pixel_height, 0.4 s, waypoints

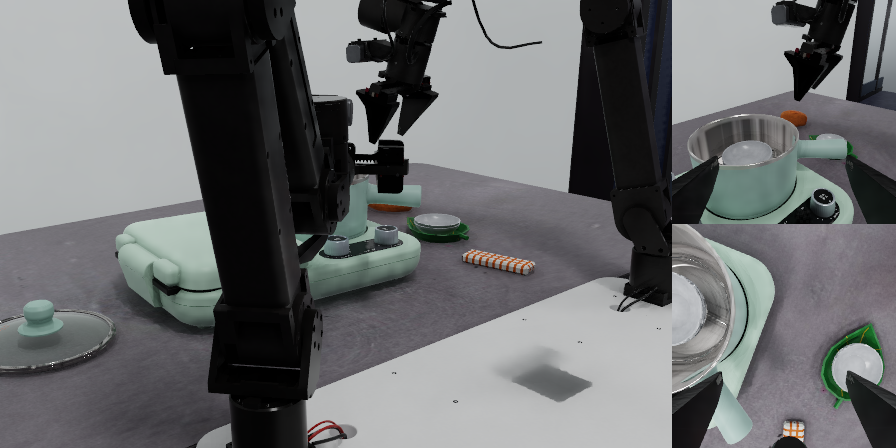R 82 171 1124, -23 96 16, 55 -1 84, 87. L 4 166 887, 12 1 99, 99 0 -12, 87. Camera 361, 0 27 96, 100 0 0

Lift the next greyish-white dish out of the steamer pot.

R336137194496471494501 L339158194500500500501
